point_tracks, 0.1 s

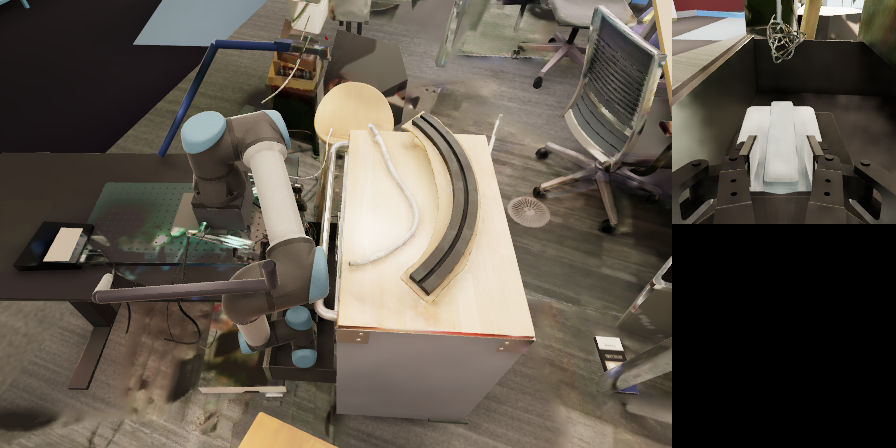R -108 255 1547, -3 -56 83, 100 -3 2, 36. Camera 1631, 0 -63 -78
0: (305.7, 318.0, 1.448)
1: (298.8, 293.9, 1.547)
2: (314.2, 293.4, 1.548)

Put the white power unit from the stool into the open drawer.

0: (305.8, 322.0, 1.426)
1: (297.6, 295.8, 1.520)
2: (315.1, 295.0, 1.521)
